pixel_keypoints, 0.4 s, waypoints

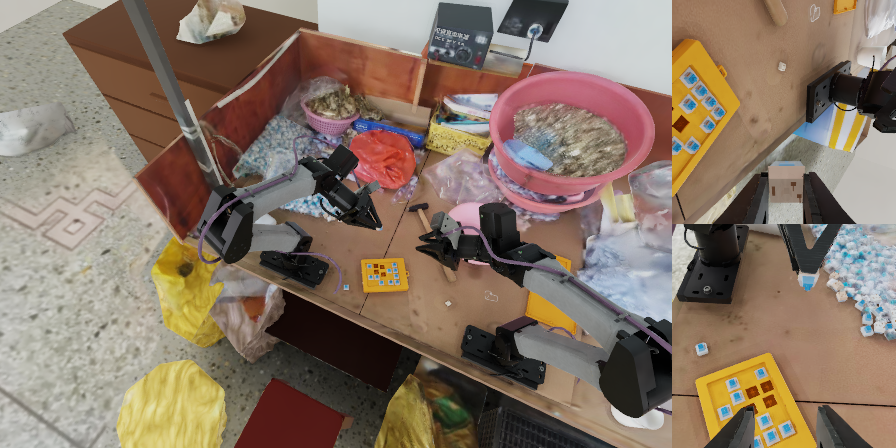R 216 50 849, -81 -3 59, 37 -80 47, 25. L 104 2 896, 76 60 24, 48 -27 -84, 13. Camera 928, 0 -54 -84

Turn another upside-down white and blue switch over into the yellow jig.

R648538481592535460597510466 L521468478565501452561507447
